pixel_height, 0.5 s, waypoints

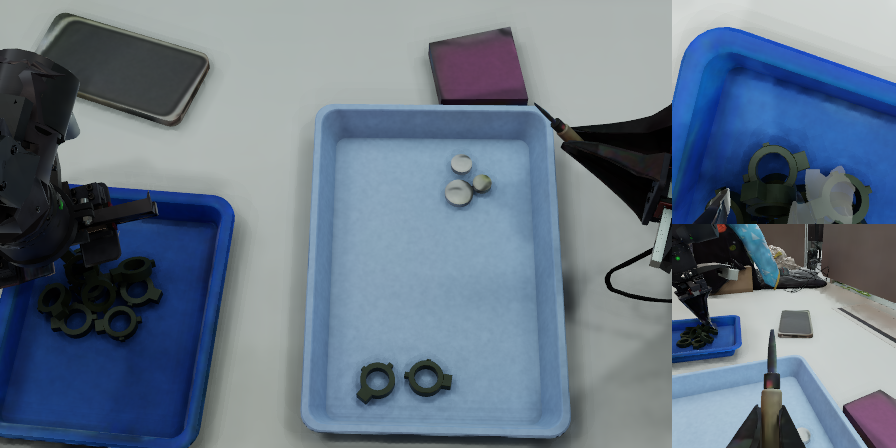R 157 738 448, -95 1 32, 32 3 95, 10. L -238 818 399, 0 98 20, 97 -4 22, 37. Camera 860, -3 89 46, 100 3 0

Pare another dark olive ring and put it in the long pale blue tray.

R582143122500500500490 L079262033499500498501
